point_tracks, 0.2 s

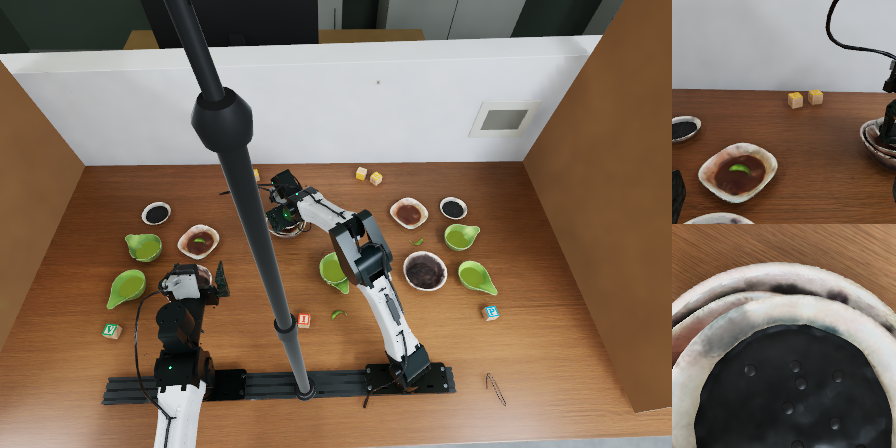R -151 -24 1136, -28 12 95, 85 -43 31, 89. L -334 106 889, -7 -78 62, 100 -6 3, 101. Camera 995, 2 -56 -83
0: (294.4, 210.3, 1.022)
1: (272.0, 223.8, 1.120)
2: (302.9, 209.0, 1.153)
10: (190.6, 313.2, 0.815)
11: (224.4, 265.7, 0.891)
12: (174.5, 268.7, 0.887)

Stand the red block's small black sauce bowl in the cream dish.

0: (294.2, 210.9, 1.023)
1: (273.6, 223.9, 1.122)
2: (300.9, 210.7, 1.152)
